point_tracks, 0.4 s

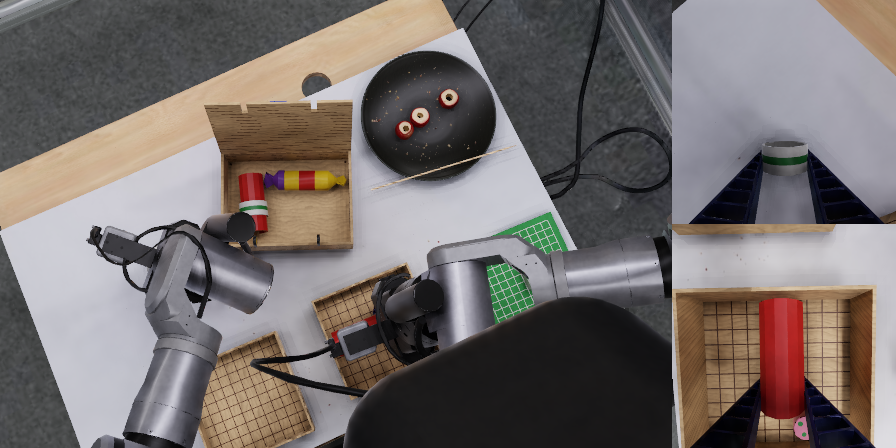R 67 150 1096, -31 28 91, -38 -91 15, 38. L -262 55 1112, -47 -1 88, 31 -94 16, 42. Camera 1129, 0 -17 -99
0: (415.0, 312.2, 0.987)
1: (389.2, 344.3, 1.092)
2: (374.0, 307.7, 1.100)
10: (184.3, 265.4, 1.007)
11: (167.8, 241.6, 1.117)
12: (153.7, 280.6, 1.108)

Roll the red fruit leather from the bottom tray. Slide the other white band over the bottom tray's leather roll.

0: (414.6, 313.4, 0.987)
1: (386.1, 340.3, 1.093)
2: (375.4, 314.3, 1.099)
10: (184.1, 265.0, 1.007)
11: (166.1, 245.3, 1.116)
12: (154.9, 276.1, 1.109)
